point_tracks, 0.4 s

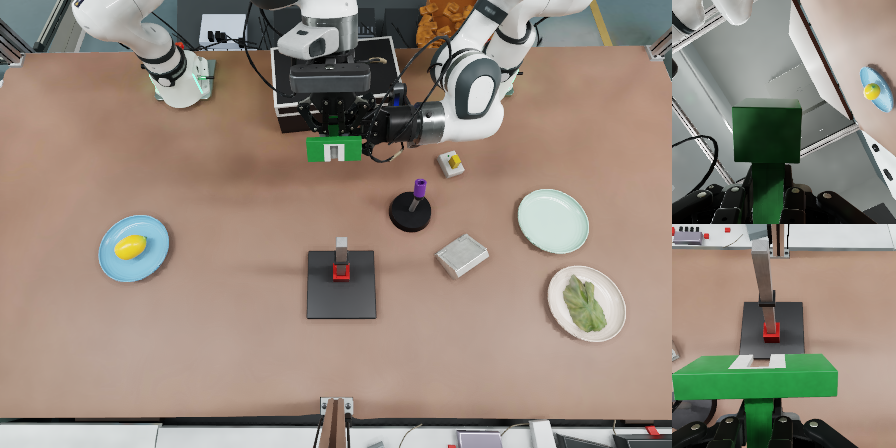R -4 -161 661, 2 75 66, -100 1 1, 21. L -7 -205 701, -100 7 -6, 2 75 66, 25. Camera 943, -1 -33 -94
0: (332.7, 81.9, 0.581)
1: (344.3, 143.5, 0.660)
2: (323.8, 143.9, 0.661)
10: (388.3, 124.9, 0.708)
11: (333.1, 137.8, 0.715)
12: (332.6, 117.8, 0.686)

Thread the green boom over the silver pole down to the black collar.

0: (332.7, 82.0, 0.582)
1: (348.6, 143.5, 0.661)
2: (319.4, 144.0, 0.661)
10: (388.8, 124.4, 0.707)
11: (333.3, 132.0, 0.707)
12: (333.1, 123.0, 0.694)
